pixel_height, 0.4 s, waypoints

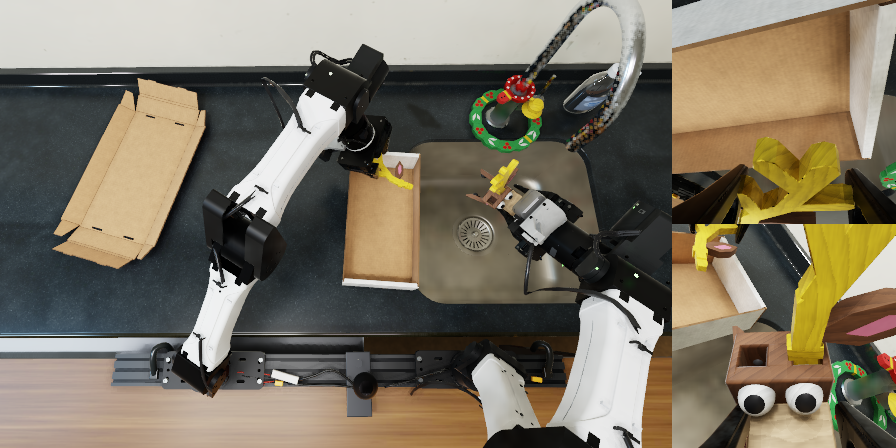R 293 587 197, -46 49 74, 52 -53 67, 42. L 78 658 306, 43 90 -10, 36 -7 93, 54. Camera 780, -1 96 26, 100 1 0

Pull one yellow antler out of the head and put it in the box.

R510203193500500500493 L374170089496491510494
